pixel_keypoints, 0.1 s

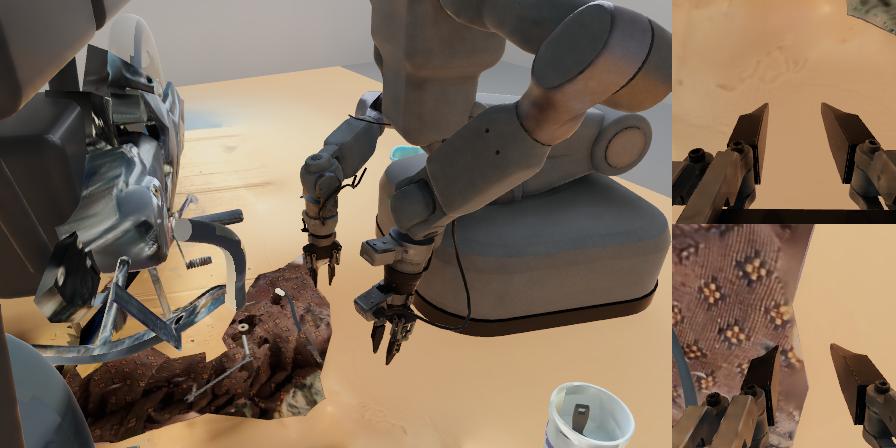R -33 148 1293, 0 87 50, 95 -16 26, 36. L 85 239 945, -17 90 39, -55 -42 72, 35. Camera 800, 0 -87 -49

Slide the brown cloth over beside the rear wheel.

R487530496479593497497588495 L562614493538682496558712491
